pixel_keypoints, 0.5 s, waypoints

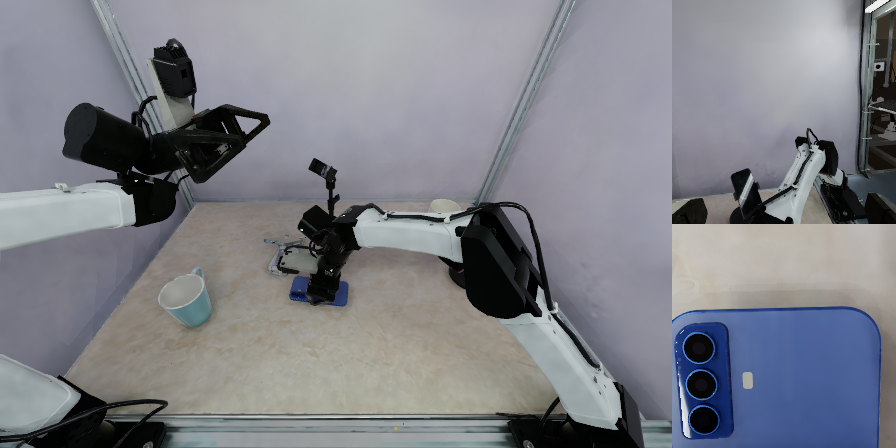R -49 167 644, -34 69 64, 11 -65 76, 71. L -122 -131 353, 96 -12 -25, -12 62 -77, 91. Camera 575, 0 -77 -64

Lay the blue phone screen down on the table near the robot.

R495569521480622541483598493 L345384490395378481426337493
